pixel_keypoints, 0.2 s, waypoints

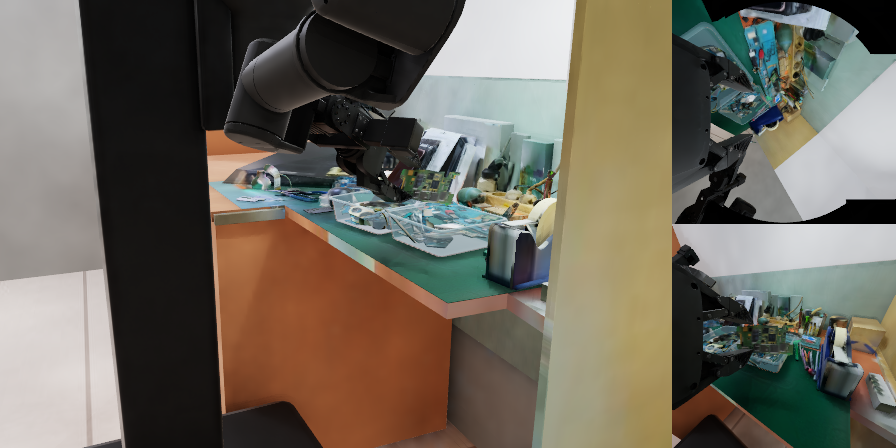R 120 -69 995, 60 30 74, -29 95 -14, 51. L 122 -194 1212, 68 49 -54, -29 -50 -82, 82. Camera 322, 0 -97 -26

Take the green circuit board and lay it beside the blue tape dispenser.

R513429532552389523555442543 L533348450550341427564405402
